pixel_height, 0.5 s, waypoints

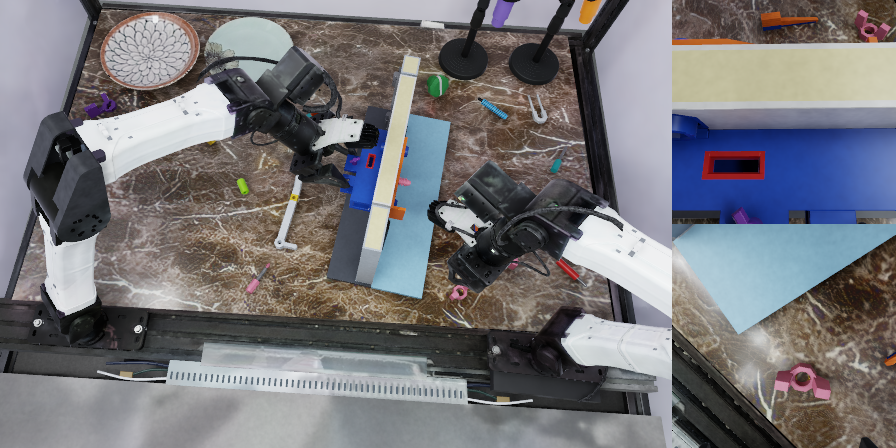R 230 795 262, -18 98 3, 70 11 71, 61. L 32 762 423, 69 71 -15, -21 0 -98, 59. Camera 926, 2 92 39, 100 -2 0

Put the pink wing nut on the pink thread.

R479275128497497479501 L346168164500500500488
